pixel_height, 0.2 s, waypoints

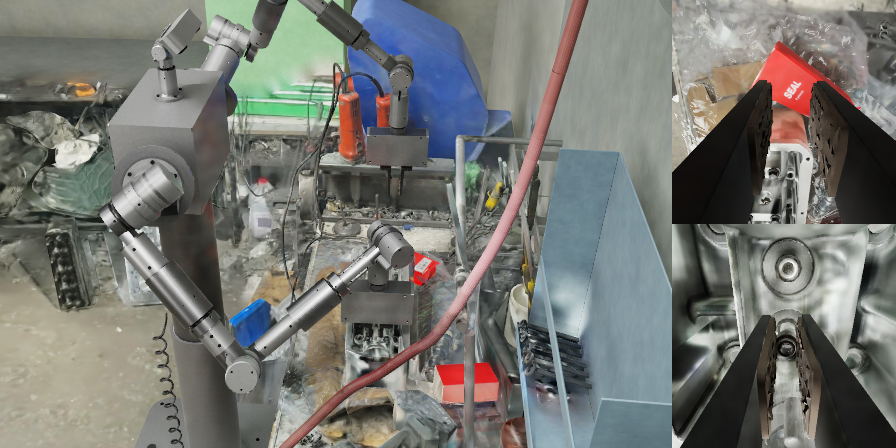R 85 1180 1265, 0 100 1, 100 0 -6, 10. L 149 1053 1698, 0 100 0, 100 0 -5, 19. Camera 1301, 0 56 83, 100 0 0

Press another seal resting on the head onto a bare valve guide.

R376346118499500500495 L395189248500500500499
